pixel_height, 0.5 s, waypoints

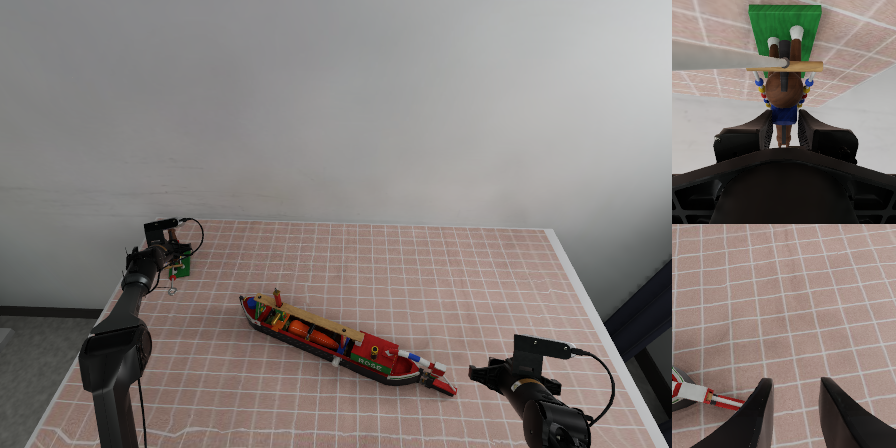R 313 676 289, 13 73 67, 98 -1 -18, 24. L -493 796 692, -19 64 74, -97 1 -25, 24. Camera 890, 0 71 70, 100 0 0

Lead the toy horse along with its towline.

R501365214500500500501 L167241124500500500476
